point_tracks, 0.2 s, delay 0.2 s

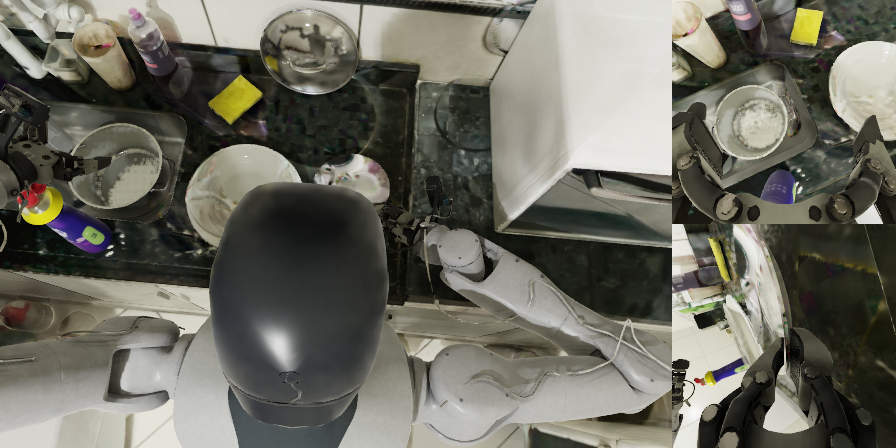R 91 -31 1027, -60 -41 69, 37 62 69, 4. L -458 -148 819, 37 -51 78, 87 48 -10, 120. Camera 1008, 1 -30 -95
0: (414.5, 232.9, 0.945)
1: (374.8, 206.9, 1.019)
2: (378.0, 213.8, 1.036)
10: (20.7, 169.4, 0.725)
11: (113.2, 160.0, 0.812)
12: (49.8, 124.1, 0.826)

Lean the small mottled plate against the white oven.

0: (415.1, 232.0, 0.942)
1: (375.4, 206.2, 1.017)
2: (378.1, 211.8, 1.031)
